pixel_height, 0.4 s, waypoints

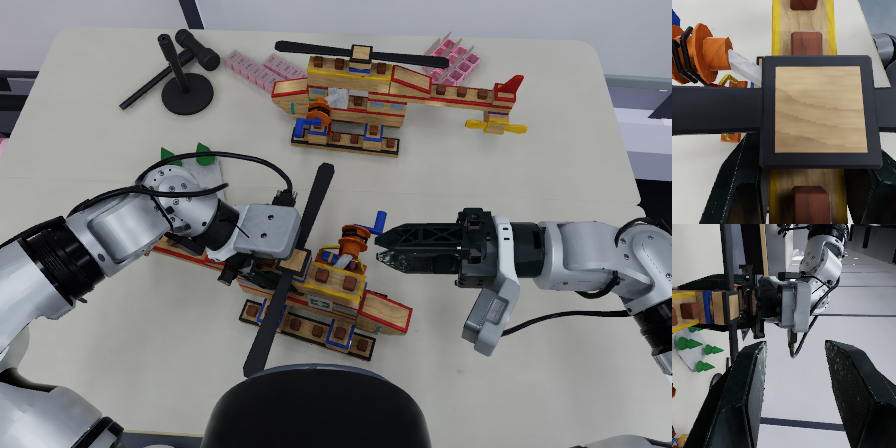R 48 396 156, -99 12 6, -12 -99 3, 33. L -48 514 172, 66 72 -21, -29 -2 -96, 31. Camera 700, 0 91 42, 100 0 0

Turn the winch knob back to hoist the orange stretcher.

R388250302499501500501 L301273175501501500469
